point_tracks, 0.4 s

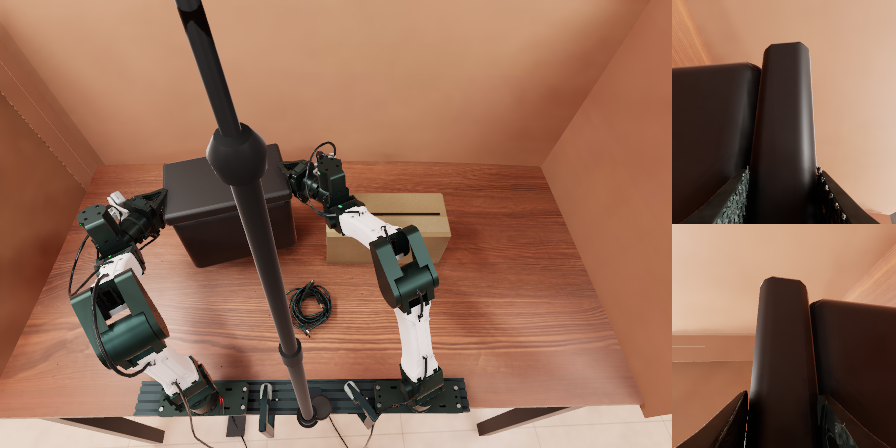R -136 -142 1010, -75 -45 48, 16 59 79, 38. L -431 -66 953, 34 -68 65, 13 -65 -75, 38. Camera 1002, 1 -56 -83
0: (317.9, 188.7, 0.953)
1: (281.9, 162.6, 0.987)
2: (287.7, 177.9, 1.033)
10: (131.2, 230.9, 0.875)
11: (161.8, 189.5, 0.932)
12: (166.6, 205.7, 0.975)

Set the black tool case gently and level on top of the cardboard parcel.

0: (319.0, 183.2, 0.928)
1: (283.4, 160.4, 0.972)
2: (285.3, 165.7, 0.988)
10: (125.9, 225.6, 0.848)
11: (158.6, 187.2, 0.913)
12: (160.5, 192.7, 0.929)
